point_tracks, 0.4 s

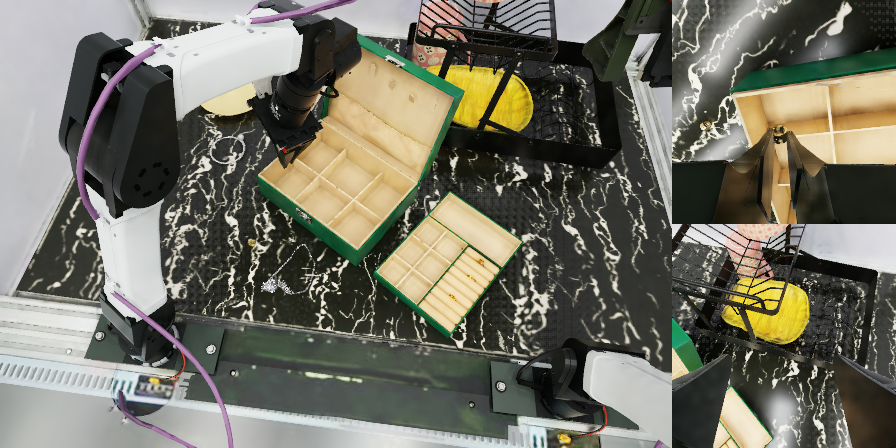R 339 -208 497, -10 -66 75, 100 -7 6, 84. L -85 -114 727, -34 27 90, 78 -46 43, 10. Camera 679, 0 -48 -88
0: (706.6, 87.7, 0.407)
1: (586.8, 46.0, 0.493)
2: (672.2, 42.0, 0.500)
10: (304.9, 122.5, 0.619)
11: (292.7, 153.4, 0.733)
12: (278.1, 160.3, 0.721)

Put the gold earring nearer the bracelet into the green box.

0: (706.6, 87.7, 0.407)
1: (586.8, 45.9, 0.493)
2: (672.3, 41.9, 0.500)
10: (321.9, 149.2, 0.673)
11: (294.1, 173.1, 0.777)
12: (286.4, 178.6, 0.766)
